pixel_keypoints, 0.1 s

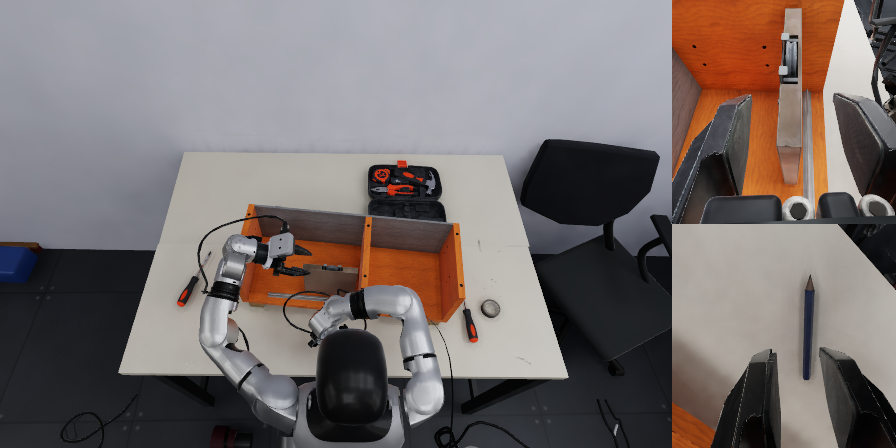R -14 311 1022, 8 53 85, -74 60 -31, 26. L -70 94 948, 89 22 39, 1 87 -50, 45. Camera 1094, 2 -54 -84

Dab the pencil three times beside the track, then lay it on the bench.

done
